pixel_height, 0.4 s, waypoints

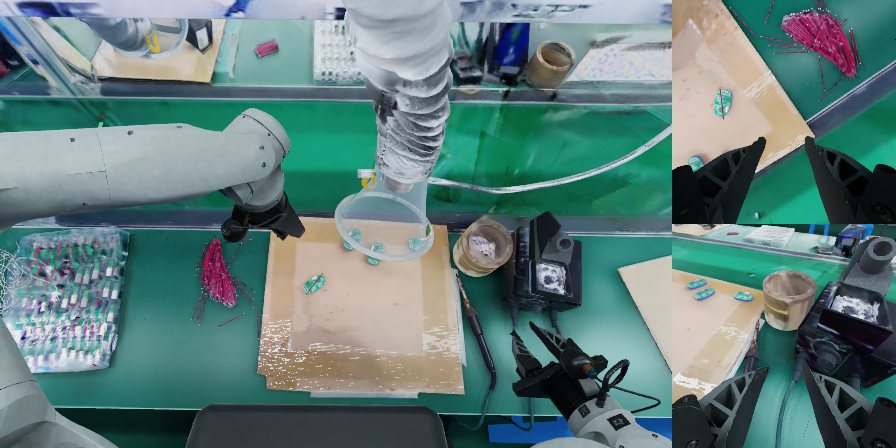R 325 752 84, -21 62 76, 96 -2 28, 38. L -112 714 259, 0 100 0, -80 0 60, 43. Camera 840, 0 94 35, 100 0 0

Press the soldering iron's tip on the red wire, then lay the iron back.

R486335059505501504499 L273228126500500500501
